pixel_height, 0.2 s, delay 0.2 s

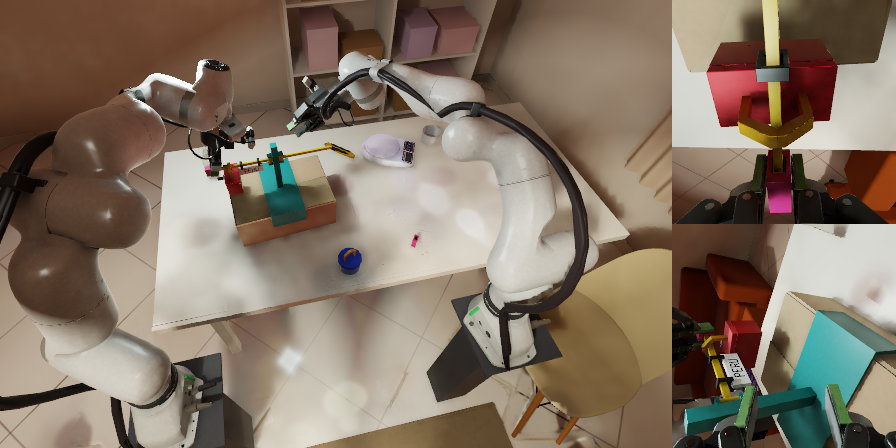R -141 813 981, -80 50 -34, 34 83 44, 50. L -377 810 793, -26 96 -8, 29 0 -96, 17. Camera 1084, 0 81 59, 100 0 0

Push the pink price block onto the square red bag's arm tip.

R295130271500500500501 L218169273500500500484
